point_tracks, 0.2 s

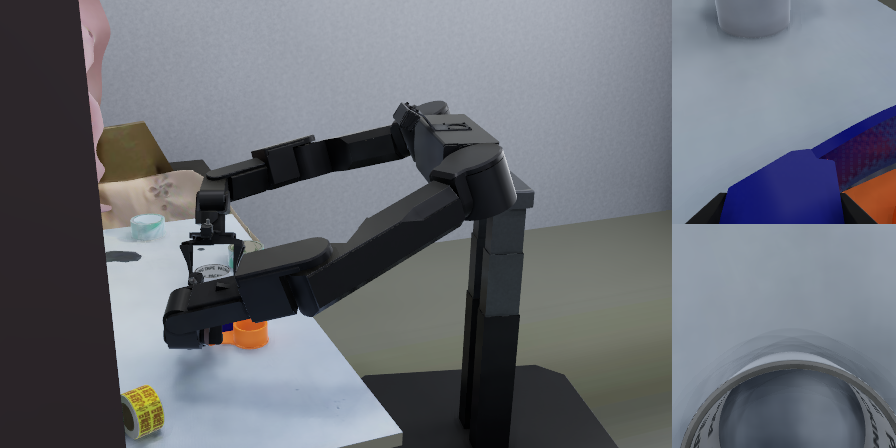R -288 111 1878, 0 100 -7, -100 1 0, 99. L -267 199 1635, 4 -1 100, 100 1 -4, 43. Base. Camera 796, 0 -94 -34
0: (213.2, 220.2, 1.887)
1: (238.2, 271.2, 1.878)
2: (187.5, 271.4, 1.878)
10: (192.0, 329.6, 1.515)
11: (220.3, 321.7, 1.634)
12: (189.7, 321.3, 1.636)
base: (0.000, 0.000, 0.000)

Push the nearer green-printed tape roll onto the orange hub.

0: (211.8, 212.1, 1.880)
1: (237.3, 263.0, 1.870)
2: (185.9, 263.5, 1.870)
10: (192.1, 329.5, 1.515)
11: (216.1, 321.6, 1.634)
12: (193.9, 321.3, 1.636)
